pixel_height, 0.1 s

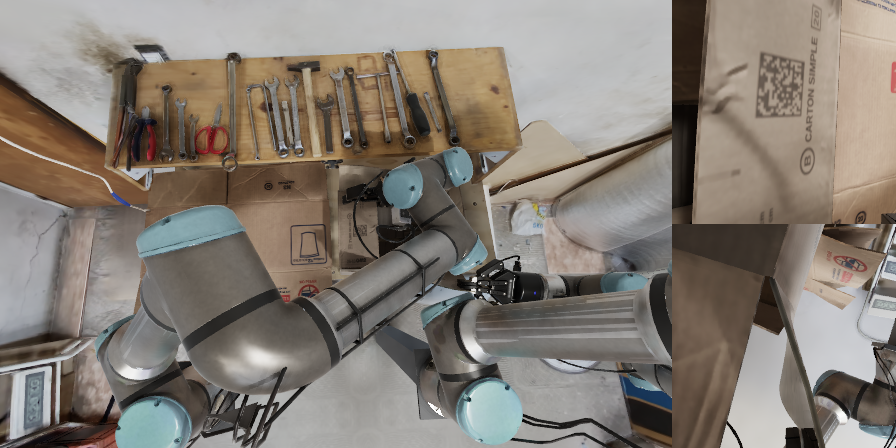R 301 771 32, -100 -1 7, -7 31 -95, 4. L 55 839 250, -61 80 -1, -79 -61 -3, 88. Camera 1024, 0 97 22, 100 0 0

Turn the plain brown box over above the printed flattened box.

R464284252500500500496 L349198232499500500490
